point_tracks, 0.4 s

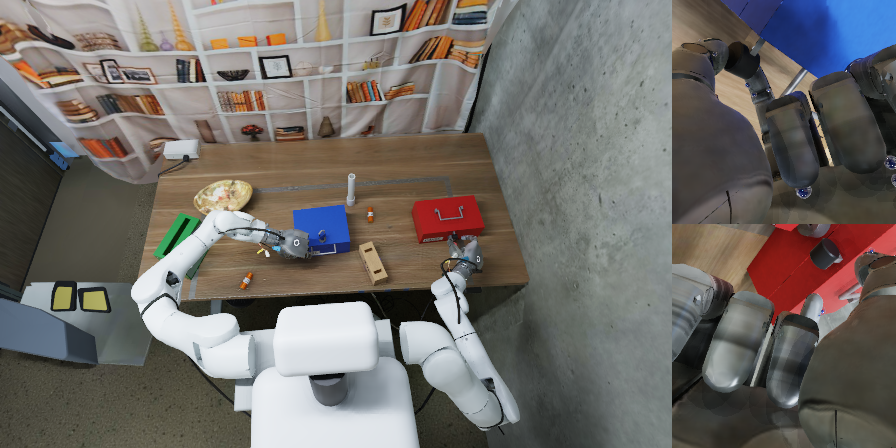R 439 57 1363, -15 -27 95, -99 12 -13, 34, tips -56 -138 236, -55 -180 235, -27 -142 136, -6 -143 132, 16 -145 129. L -136 116 1377, -2 23 97, 99 -13 5, 13, tips -45 158 223, -45 180 225, -21 153 127, 0 156 123, 20 157 118. Camera 1345, -1 -47 -88
0: (474.0, 251.0, 1.249)
1: (464.3, 238.9, 1.366)
2: (450.3, 240.7, 1.360)
3: (-0.056, -0.138, 0.236)
4: (-0.055, -0.180, 0.235)
5: (-0.027, -0.142, 0.136)
6: (-0.006, -0.143, 0.132)
7: (0.016, -0.145, 0.129)
10: (296.1, 250.2, 1.260)
11: (303.4, 255.1, 1.378)
12: (294.4, 256.2, 1.376)
13: (-0.045, 0.158, 0.223)
14: (-0.045, 0.180, 0.225)
15: (-0.021, 0.153, 0.127)
16: (0.000, 0.156, 0.123)
17: (0.020, 0.157, 0.118)

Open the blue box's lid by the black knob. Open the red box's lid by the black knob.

0: (469.3, 250.8, 1.255)
1: (462.1, 238.3, 1.372)
2: (447.2, 240.6, 1.368)
3: (-0.056, -0.139, 0.236)
4: (-0.054, -0.179, 0.235)
5: (-0.027, -0.142, 0.137)
10: (296.0, 250.1, 1.260)
11: (301.6, 255.3, 1.377)
12: (296.2, 256.0, 1.376)
14: (-0.044, 0.180, 0.225)
